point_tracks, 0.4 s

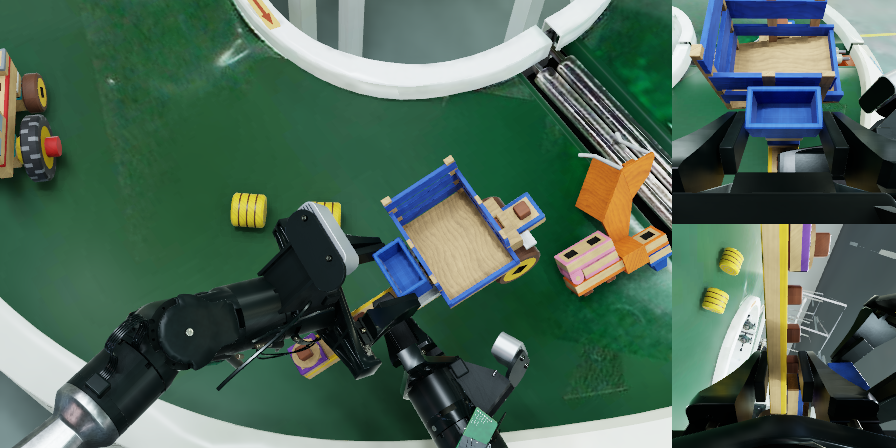R 52 82 905, -46 -78 42, -28 -32 -91, 26. L 55 49 844, 80 -17 57, 47 77 -43, 52. Camera 1019, 0 -43 -90
0: (448.9, 407.9, 0.855)
1: (392.6, 310.6, 0.926)
2: (382.3, 299.6, 0.884)
10: (287.8, 304.2, 0.775)
11: (413.0, 307.3, 0.828)
12: (375.3, 246.7, 0.859)

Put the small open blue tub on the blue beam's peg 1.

0: (448.9, 407.9, 0.855)
1: (389.7, 307.6, 0.914)
2: (385.3, 302.9, 0.896)
10: (289.8, 306.3, 0.778)
11: (402.4, 290.7, 0.841)
12: (386.1, 264.8, 0.854)
